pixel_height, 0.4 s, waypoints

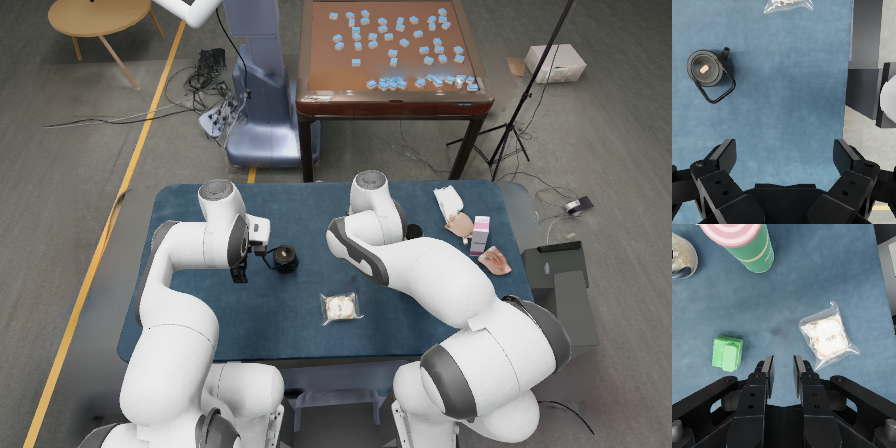R 78 1009 556, 0 100 0, -31 0 -95, 19. L -245 952 477, -1 100 -2, 1 -2 -100, 85. Camera 1263, 0 84 54, 100 0 0

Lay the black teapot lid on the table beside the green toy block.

R319244204500531500499
